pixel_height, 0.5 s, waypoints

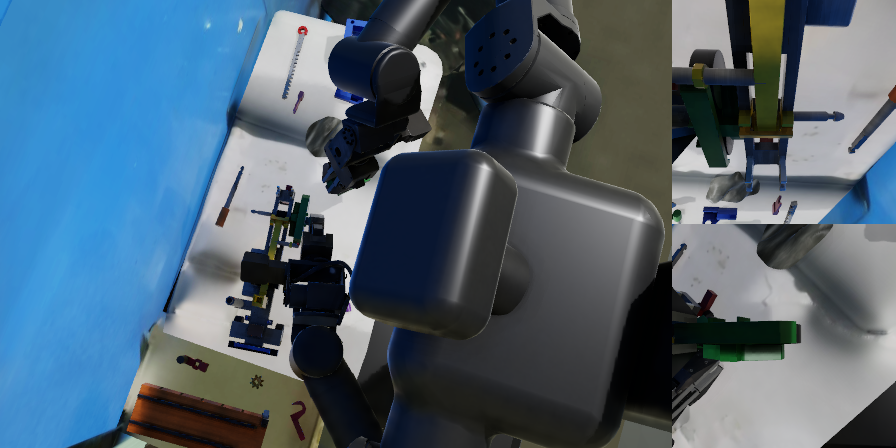R -4 1027 278, -30 94 -14, 47 1 -88, 15. L -38 1117 218, -2 69 72, 13 -71 69, 15. Camera 1150, 0 98 19, 100 0 0

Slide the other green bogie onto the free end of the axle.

R266187147497455528485 L316224033500500500485
